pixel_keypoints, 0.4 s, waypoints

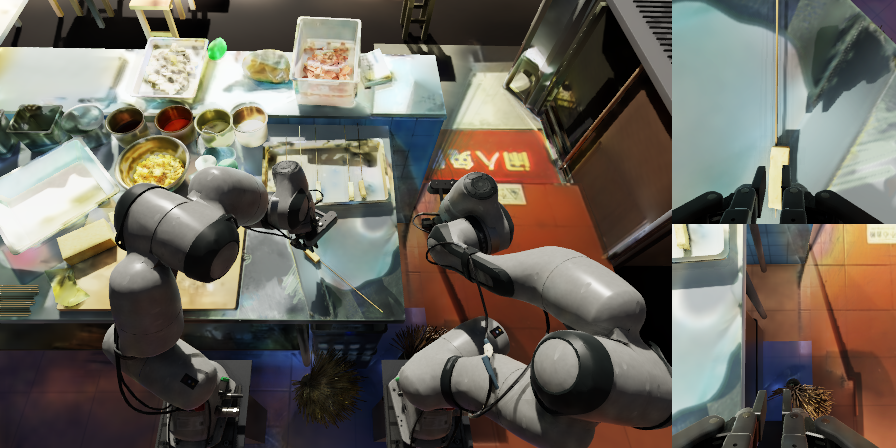R 299 22 1197, -1 29 96, 100 2 0, 17. L -74 73 1321, 16 63 76, -66 64 -40, 17. Camera 1255, 3 -50 -86

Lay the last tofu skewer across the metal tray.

R612496495593513496608513496 L470498499475537501481528498
